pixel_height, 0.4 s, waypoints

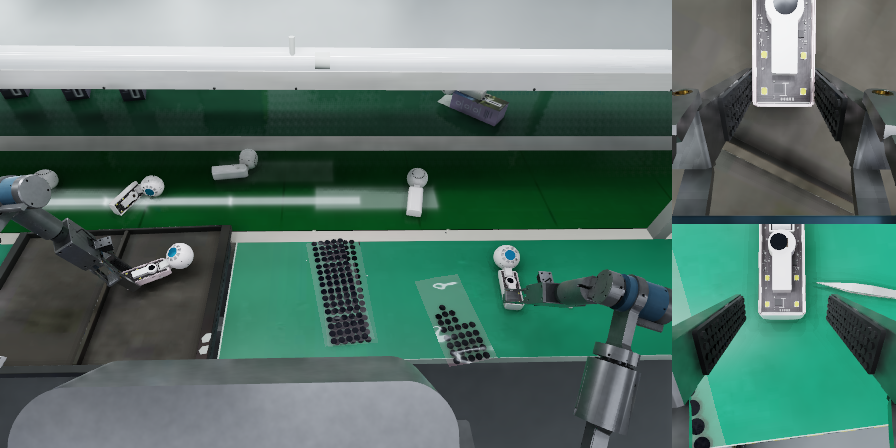R 464 888 545, 5 88 47, 100 0 -9, 65. L -487 889 594, 31 94 14, 49 -4 -87, 44. Camera 940, 1 75 66, 100 -2 0

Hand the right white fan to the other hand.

R521300052500500500501 L135286022499501500489
